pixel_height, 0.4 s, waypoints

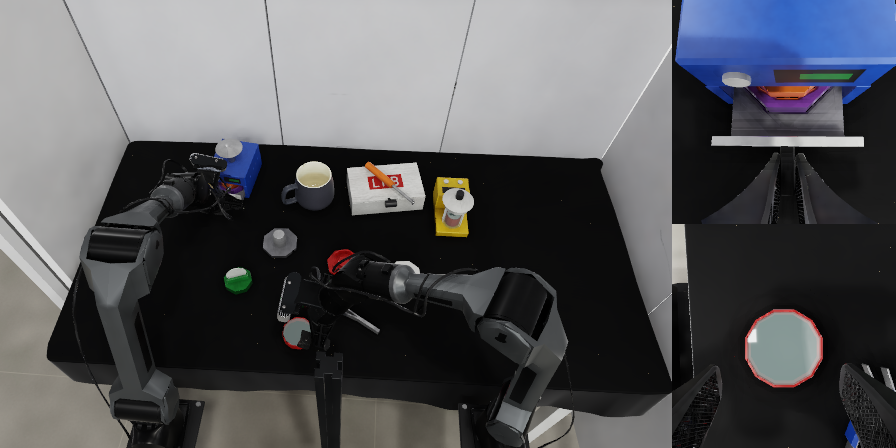R -55 905 410, -41 91 5, 12 0 99, 74. L -264 933 722, 10 86 49, 98 0 -20, 8. Camera 961, 0 81 58, 100 0 0

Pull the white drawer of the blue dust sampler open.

R307324056500500500501 L216219027500500500492
